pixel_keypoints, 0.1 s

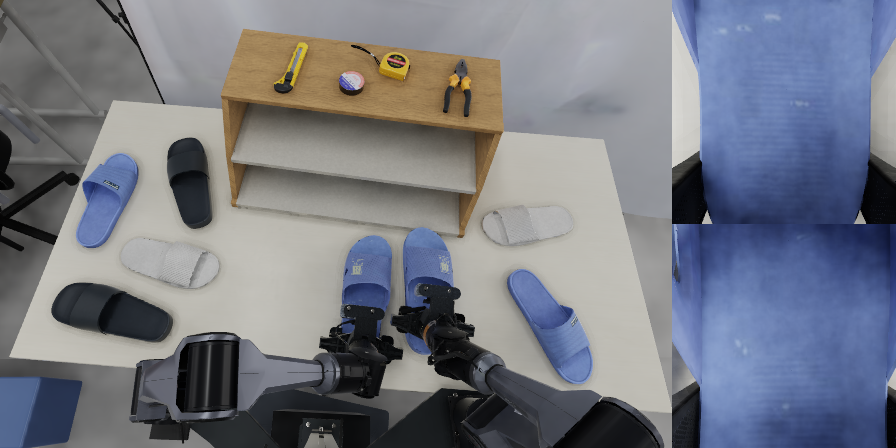R 195 199 859, 4 -3 100, 99 14 -3, 83. L 50 246 846, 1 5 100, 99 14 -2, 75. Camera 893, 3 -42 -91

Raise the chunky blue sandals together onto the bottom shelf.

R604662486577631487606638488 L529691474540668477513663477
